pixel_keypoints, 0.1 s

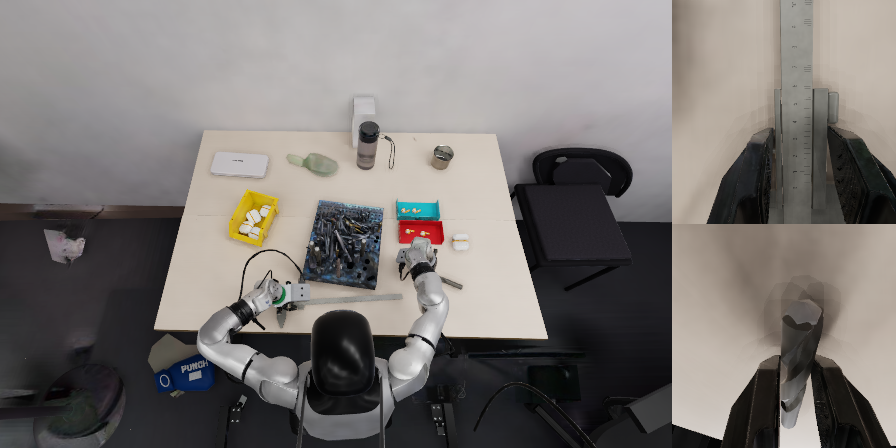R 301 161 1105, 32 55 77, 39 -82 43, 16. L -127 247 1068, 37 40 84, 5 89 -45, 29. Camera 1076, -1 -45 -89

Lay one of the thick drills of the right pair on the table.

R589547501591578504593570497 L440604500460622506460613494
